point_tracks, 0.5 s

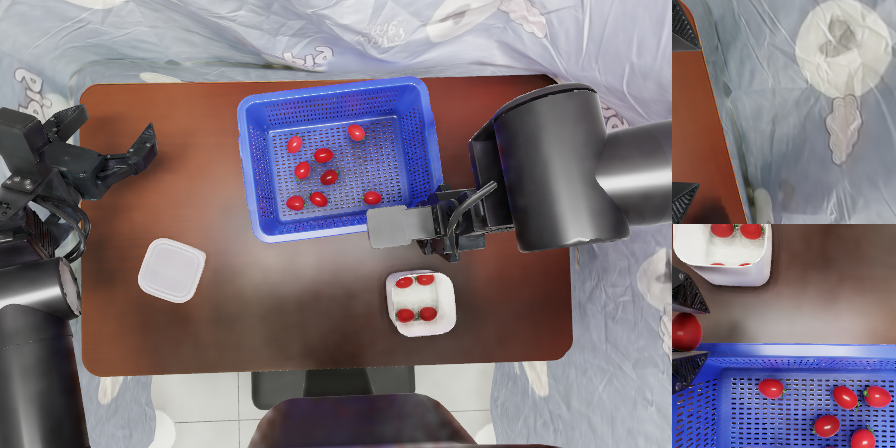R 147 8 638, -7 8 99, -12 -99 7, 33. L -344 -177 619, 17 -76 62, 96 26 5, 103. Camera 788, 3 -2 -100
0: (450.3, 222.7, 0.519)
1: (426.1, 244.8, 0.636)
2: (421.9, 213.1, 0.640)
10: (80.6, 163.7, 0.544)
11: (161.6, 125.1, 0.622)
12: (86.5, 104.4, 0.616)

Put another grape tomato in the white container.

0: (462.9, 280.7, 0.526)
1: (436.6, 289.1, 0.644)
2: (433.2, 259.7, 0.647)
